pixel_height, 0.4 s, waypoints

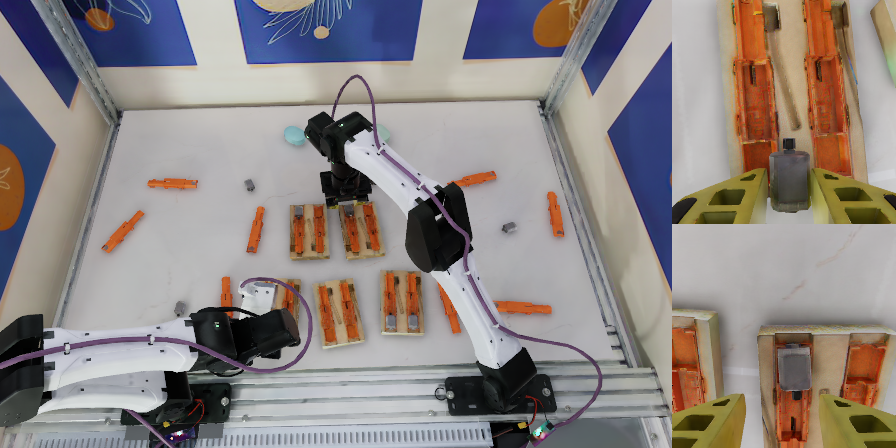R 9 895 588, 1 100 6, 99 -2 13, 36. L -148 905 300, 13 87 48, 99 -8 -12, 19. Camera 954, -1 86 51, 100 2 0

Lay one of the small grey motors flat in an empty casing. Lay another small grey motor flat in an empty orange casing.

R348204054498499500501 L263329045502496503488
